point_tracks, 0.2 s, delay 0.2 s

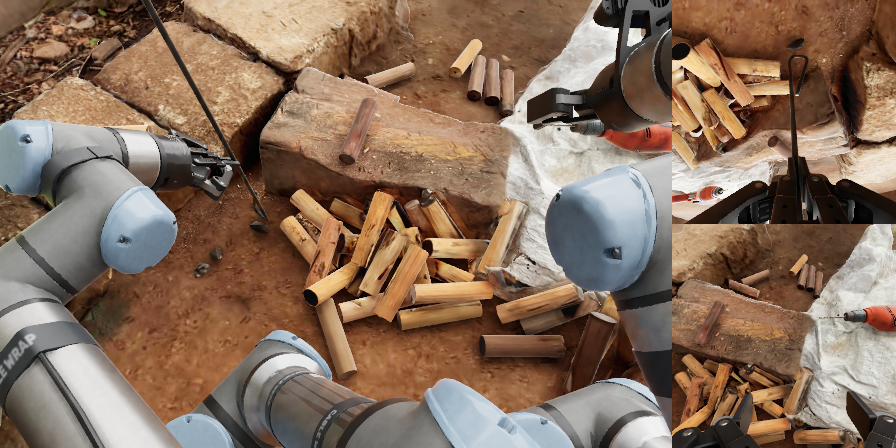R 297 -129 624, -2 2 100, 100 1 2, 87. L -164 -89 757, 47 -8 88, -67 -68 30, 7. Camera 903, 1 -48 -88
0: (628.2, 95.5, 0.504)
1: (528.4, 121.3, 0.623)
2: (612.6, 122.6, 0.625)
10: (169.2, 163.6, 0.651)
11: (223.9, 160.3, 0.761)
12: (234.5, 171.6, 0.753)

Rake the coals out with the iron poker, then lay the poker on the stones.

10: (175.7, 179.8, 0.676)
11: (228.6, 173.8, 0.784)
12: (236.7, 181.6, 0.778)
